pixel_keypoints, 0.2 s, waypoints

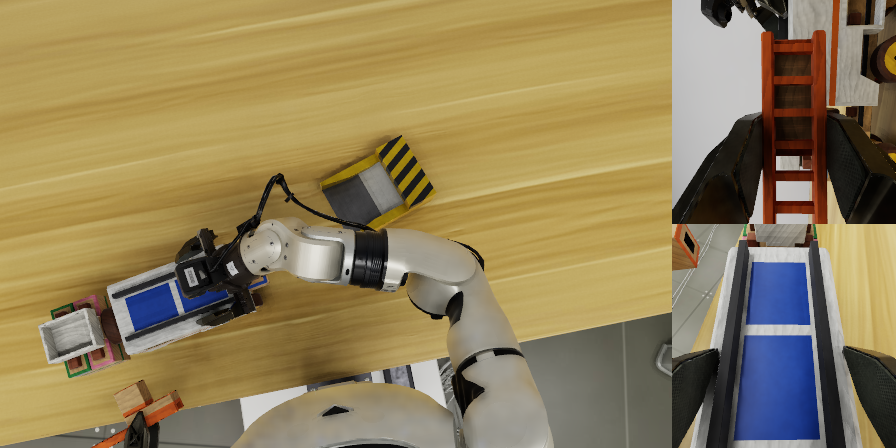R -186 85 729, -73 38 57, -36 -92 14, 79. L -244 248 717, 5 -99 13, -1 13 99, 31. Camera 894, 0 -20 -98

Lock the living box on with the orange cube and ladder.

R416550500370653499344541500 L332886548353770536350773581
